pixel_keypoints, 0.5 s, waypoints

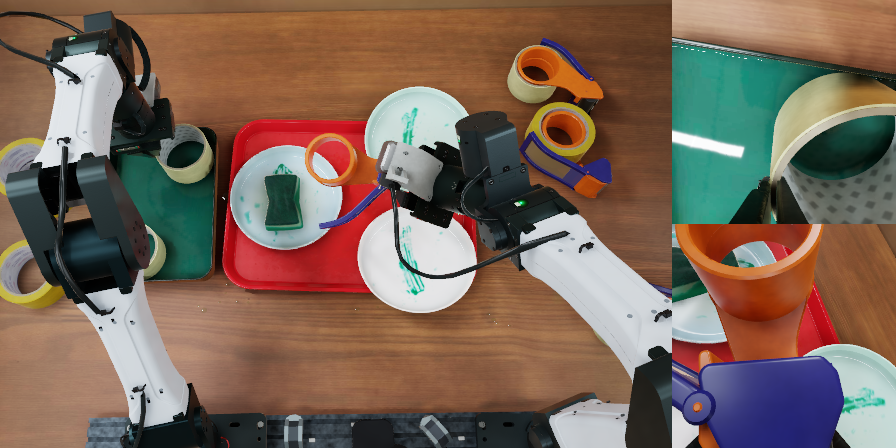R 92 -68 803, -56 -23 80, 33 -94 -4, 39. L -291 -120 907, 1 33 94, 98 -18 5, 4. Camera 890, -2 -33 -94

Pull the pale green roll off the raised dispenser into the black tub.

R627452500563440499566420501 L297341513329397511317400511
